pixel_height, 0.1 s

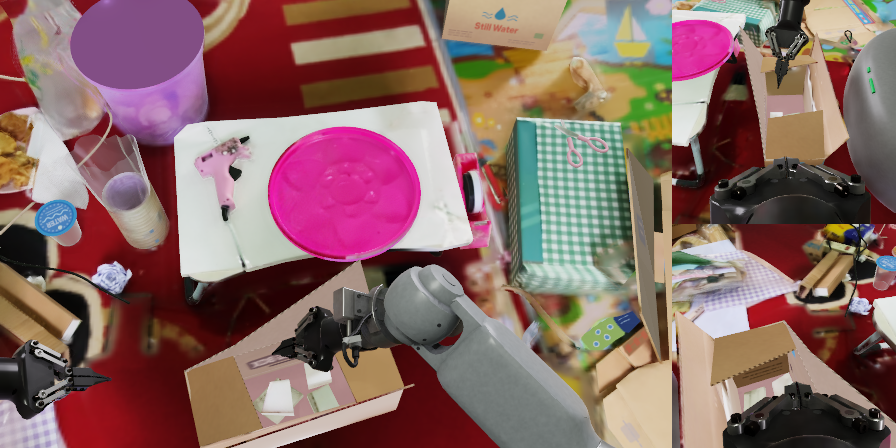R -92 999 285, -69 73 0, -1 -1 100, 0. L -309 884 217, 62 76 18, 29 -1 -96, 0. Camera 1246, 0 89 45, 100 0 0

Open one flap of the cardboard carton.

R264364216499500500500 L105380362
